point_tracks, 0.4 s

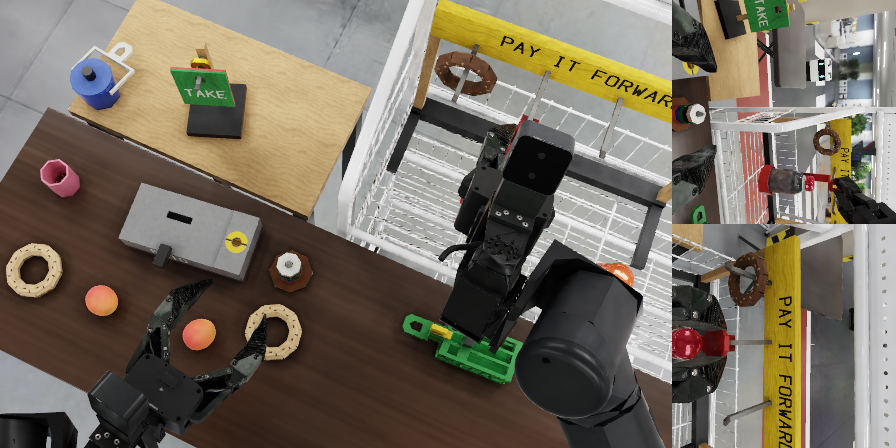R 211 -98 808, 33 -61 72, 92 37 -11, 26. L -113 86 854, 51 -71 48, 85 51 -15, 74. Camera 985, 0 -29 -96
0: (507.7, 199.2, 0.721)
1: (505.9, 129.0, 0.810)
2: (545.0, 143.7, 0.805)
10: (177.0, 379.9, 0.797)
11: (273.3, 317.9, 0.848)
12: (207.0, 276.0, 0.861)

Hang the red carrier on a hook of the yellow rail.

0: (511.2, 193.8, 0.724)
1: (513.4, 126.9, 0.813)
2: (540.7, 137.0, 0.810)
10: (177.2, 379.9, 0.797)
11: (273.8, 318.2, 0.848)
12: (206.9, 275.7, 0.861)
